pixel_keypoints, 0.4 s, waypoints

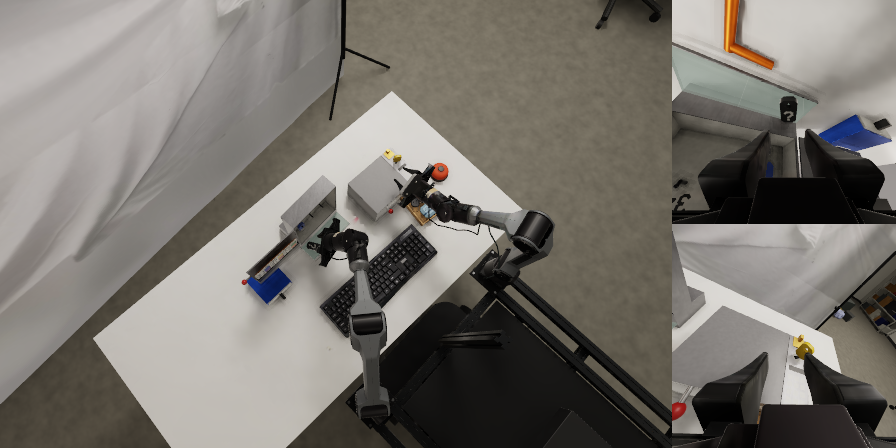R 222 -162 1364, -53 -55 64, 58 -79 -20, 41. L -55 66 1387, -51 8 86, -28 92 -26, 41. Camera 1434, -1 -28 -96

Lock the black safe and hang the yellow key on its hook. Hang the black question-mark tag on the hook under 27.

R581451518556422512576410520 L502527500481544499486515501
